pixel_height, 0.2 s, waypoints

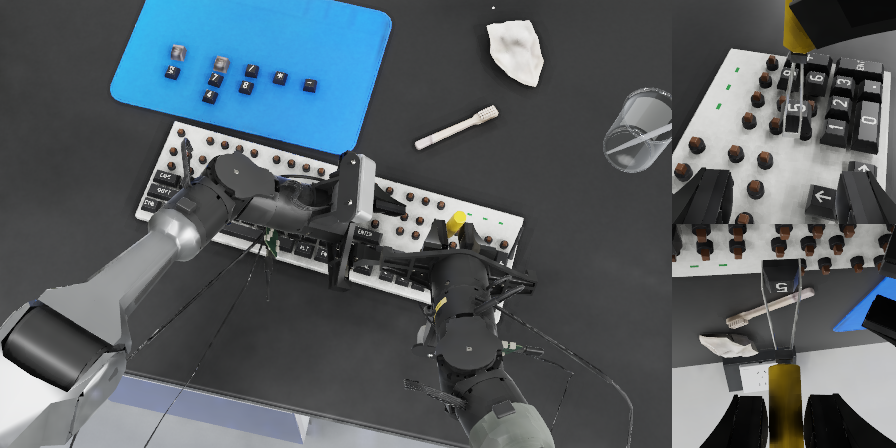R 129 863 326, 4 55 83, -99 -11 12, 13. L 68 917 347, 86 51 -4, -8 6 -100, 40. Camera 990, 0 93 36, 100 0 0

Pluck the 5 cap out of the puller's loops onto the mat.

R453231133501499505487 L404233079500506494501
